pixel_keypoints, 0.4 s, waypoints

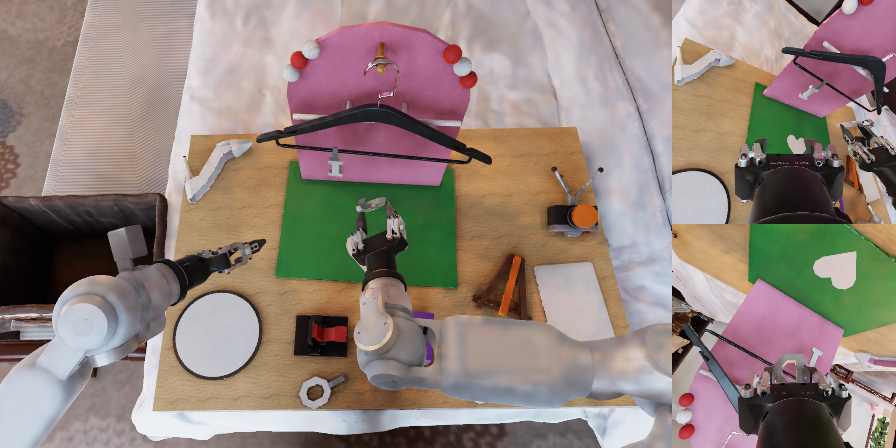R 71 -30 862, -2 -70 72, -87 36 33, 47. L -152 37 829, 49 -25 84, 82 -19 -53, 61. Camera 1077, -2 -41 -91

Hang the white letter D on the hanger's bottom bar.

R537496529552449556523453538 L364566501432527499397539503
